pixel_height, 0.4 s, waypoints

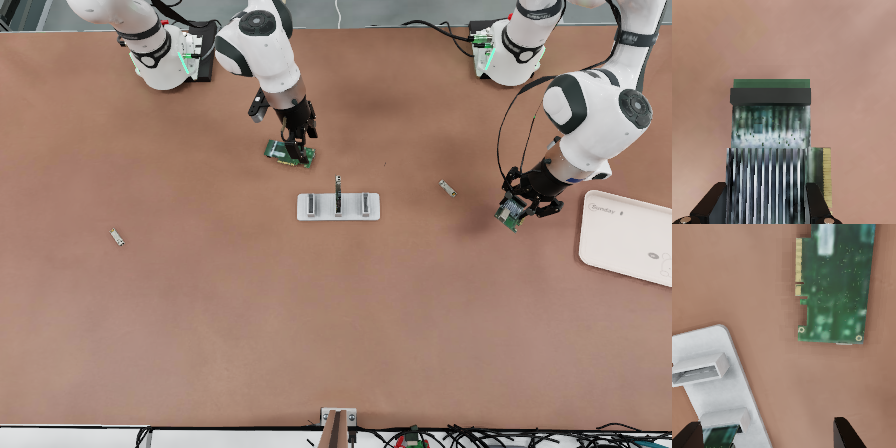R -88 904 520, 20 96 -19, 24 14 96, 79. L 410 910 359, -20 97 -12, 74 7 -67, 49. Camera 1042, -2 94 33, 100 2 0

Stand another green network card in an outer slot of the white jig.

R306146120512503527501 L478198150486522517460
